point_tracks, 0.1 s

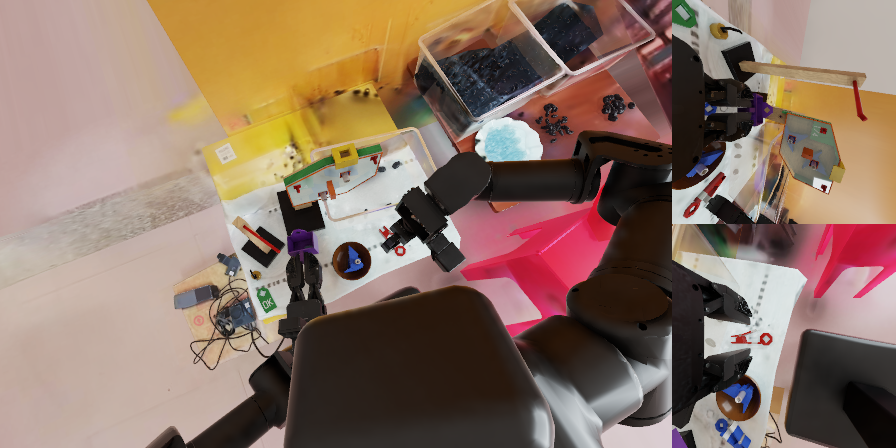R 171 41 867, 0 27 96, -80 58 -17, 47. L -82 86 803, -12 -88 45, 96 -22 -18, 9. Camera 900, 1 -27 -96
0: (409.2, 227.5, 0.752)
1: (408.7, 231.8, 0.873)
2: (389.8, 246.4, 0.862)
10: (306.7, 306.7, 0.749)
11: (308.6, 257.4, 0.800)
12: (297.6, 259.8, 0.806)

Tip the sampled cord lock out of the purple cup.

0: (409.2, 227.5, 0.752)
1: (408.8, 231.7, 0.873)
2: (389.7, 246.5, 0.862)
10: (296.6, 319.1, 0.728)
11: (302.3, 269.8, 0.791)
12: (295.0, 271.2, 0.797)
